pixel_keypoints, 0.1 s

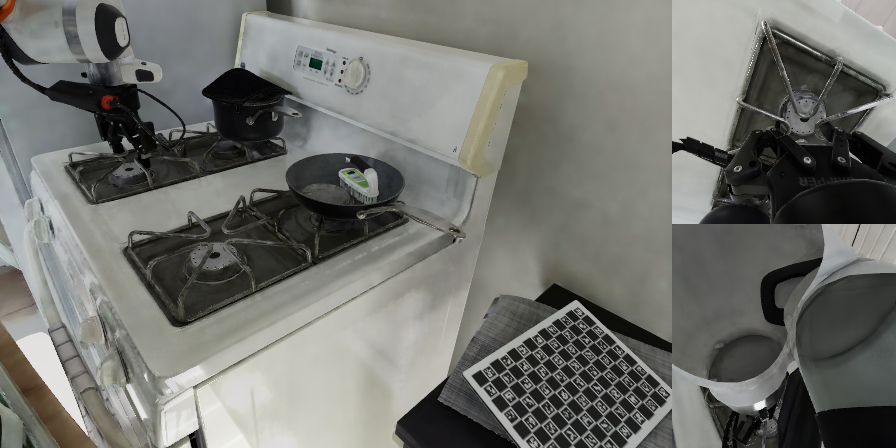R -433 -131 913, -4 85 52, -88 -27 38, 71. Camera 403, 4 -85 -53

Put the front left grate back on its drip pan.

R286327501313417503285404500
